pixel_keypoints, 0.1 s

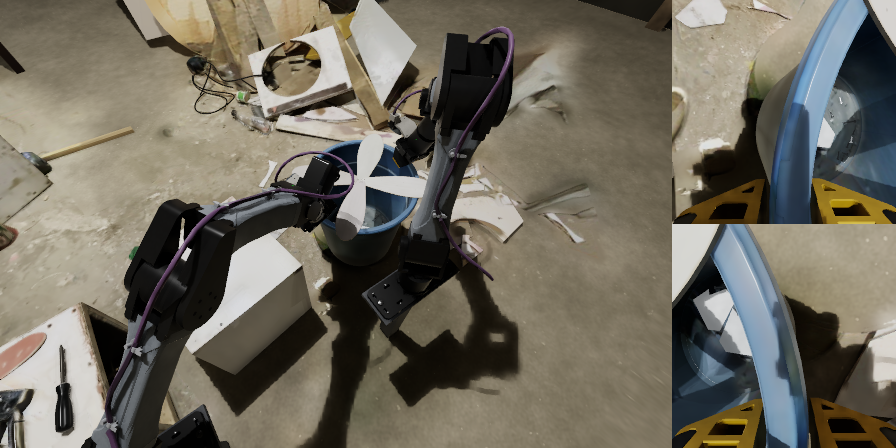R 190 -178 884, -26 35 90, 83 -40 40, 16. L -54 -30 799, 2 1 100, 75 -66 -1, 16. Camera 697, -1 -55 -84

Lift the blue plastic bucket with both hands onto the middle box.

R582346433557392444563388437 L458458411469462425463471424
